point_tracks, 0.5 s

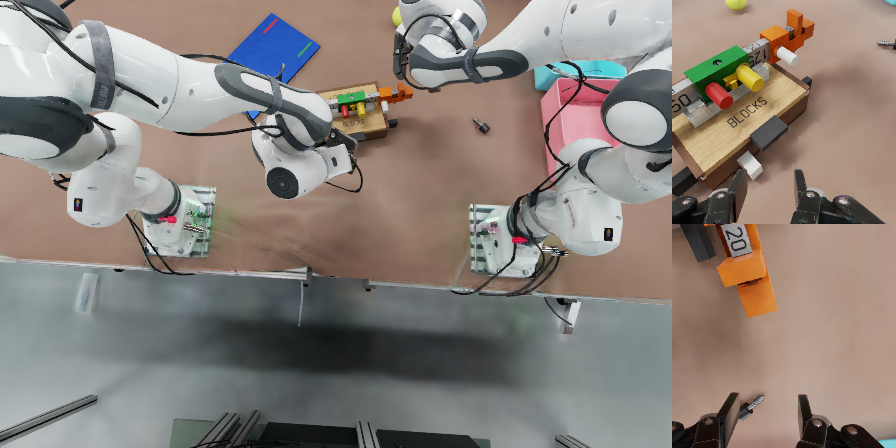R 298 -422 979, 40 13 91, 7 -99 12, 48. L 22 -209 960, 37 -39 85, 84 53 -12, 40. Camera 1035, 0 -22 -98
0: (431.8, 55.9, 0.870)
1: (437.0, 91.1, 0.975)
2: (437.8, 69.2, 0.982)
10: (327.4, 160.9, 0.858)
11: (352.4, 156.7, 0.956)
12: (334.9, 146.2, 0.963)

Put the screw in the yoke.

0: (460.7, 65.9, 0.882)
1: (451.3, 101.9, 0.994)
2: (458.2, 81.9, 1.001)
10: (328.3, 161.4, 0.861)
11: (353.1, 157.3, 0.959)
12: (335.6, 146.6, 0.966)
